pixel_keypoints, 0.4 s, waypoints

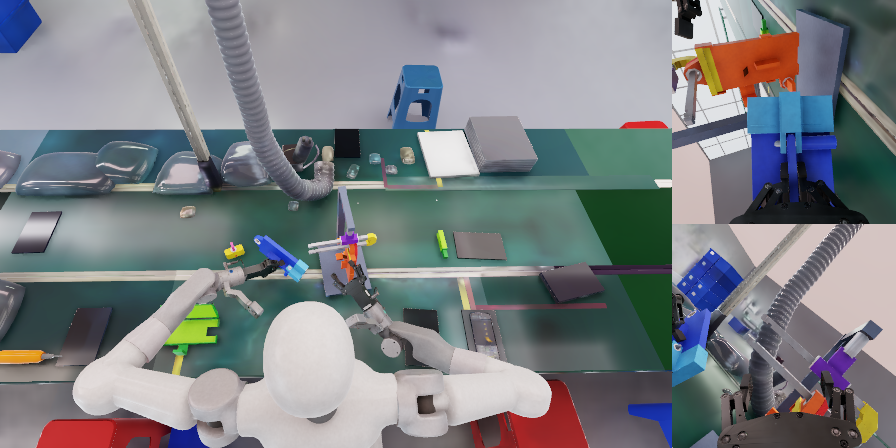R 23 145 1094, -59 -79 13, 68 -58 -45, 70. L -188 137 1205, 83 -19 52, -34 56 76, 8. Camera 1244, 2 -55 -84

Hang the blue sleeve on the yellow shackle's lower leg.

R549627528516589525540568524 L415571507449563500451563505
